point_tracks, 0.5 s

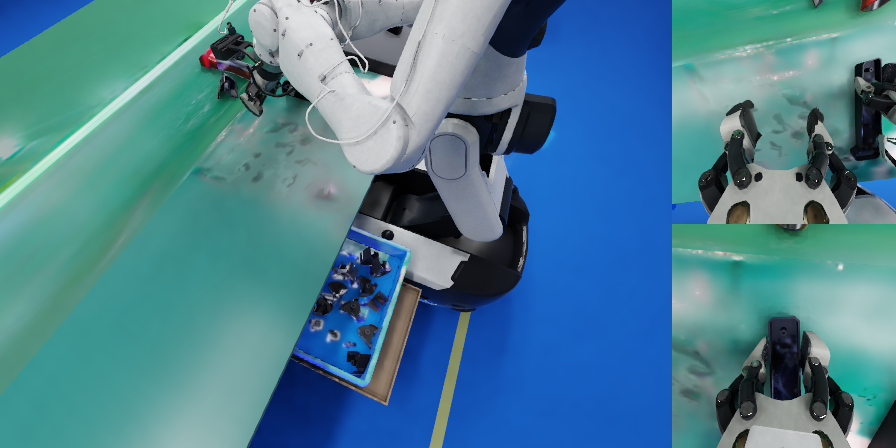R -134 -431 928, -43 29 85, 32 -84 45, 43. L -192 -318 749, -38 21 90, 55 -73 40, 68. Camera 643, 4 -46 -88
0: (306.9, 58.9, 0.826)
1: (290.0, 94.6, 0.914)
2: (297.5, 82.1, 0.942)
10: (269.6, 67.8, 0.642)
11: (272.2, 90.8, 0.767)
12: (250.0, 110.0, 0.732)

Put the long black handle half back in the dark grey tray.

0: (307.1, 53.3, 0.815)
1: (292.6, 85.6, 0.913)
2: (295.0, 81.6, 0.922)
10: (269.8, 67.7, 0.642)
11: (272.4, 90.7, 0.768)
12: (250.0, 110.0, 0.732)
